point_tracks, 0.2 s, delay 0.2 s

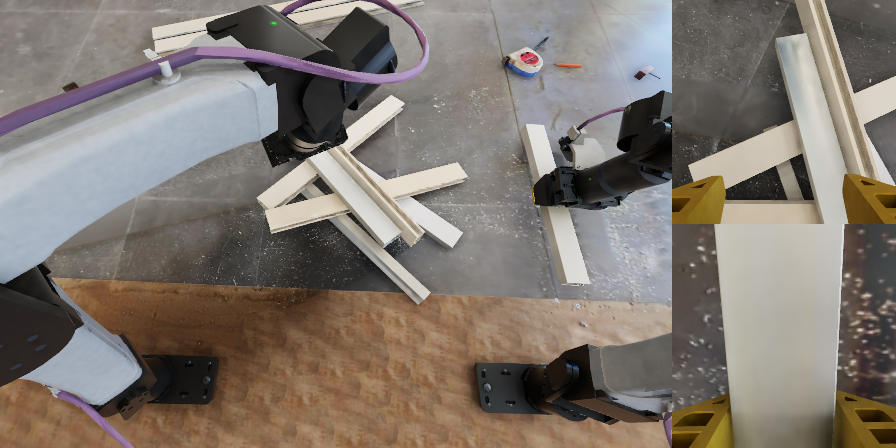R 423 -51 587, -4 16 99, 100 6 3, 40. L -57 -135 465, -19 -16 97, 92 -38 12, 56. Camera 578, -2 -36 -93
0: (608.3, 179.6, 0.469)
1: (536.2, 197.3, 0.586)
2: (566.1, 199.0, 0.588)
10: (306.6, 125.1, 0.349)
11: (321.7, 128.7, 0.469)
12: (276.0, 145.9, 0.460)

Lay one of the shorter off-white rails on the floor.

0: (601.5, 188.3, 0.492)
1: (539.7, 202.8, 0.611)
2: (561.5, 203.6, 0.610)
10: (374.3, 132.7, 0.421)
11: (360.9, 127.8, 0.538)
12: (327.2, 150.7, 0.526)
